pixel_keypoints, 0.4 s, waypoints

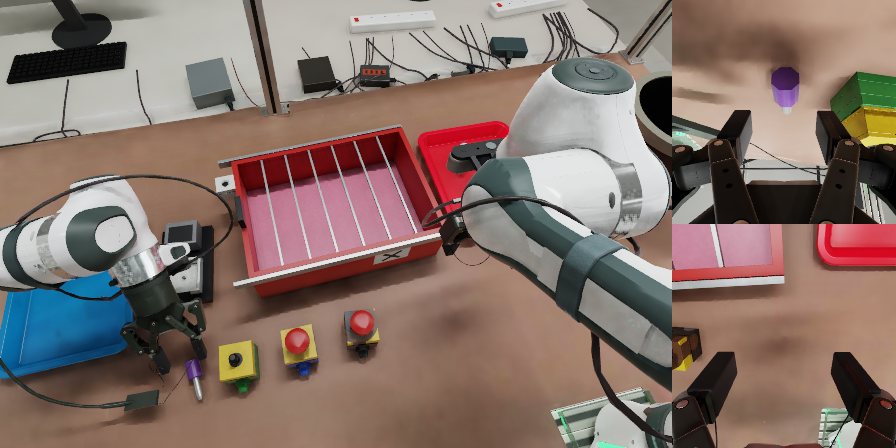R 248 38 658, 1 49 87, 98 -18 9, 82. L -291 260 694, 25 91 33, 93 -32 18, 56. Camera 790, -1 -48 -88

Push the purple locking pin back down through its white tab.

R661480502608539502664523503 L325631508369698502334721504
